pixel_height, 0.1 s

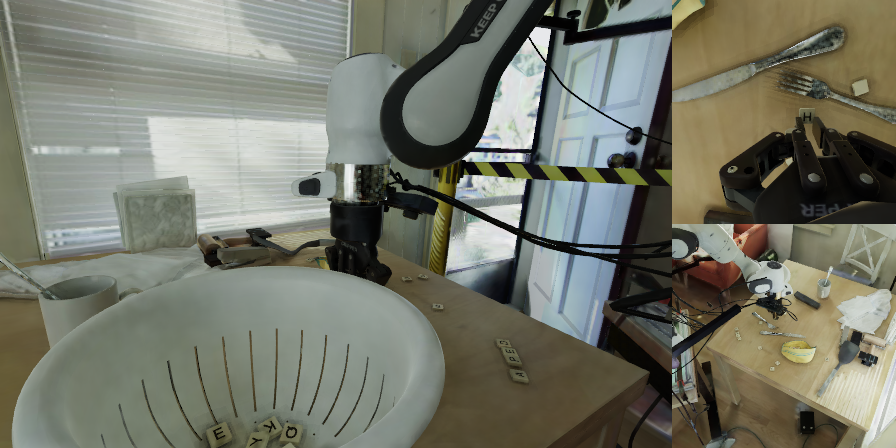R 31 237 450, 0 100 0, 53 0 -85, 17. Camera 291, 0 23 97, 100 -2 0

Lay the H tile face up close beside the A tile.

R387309066500513500483
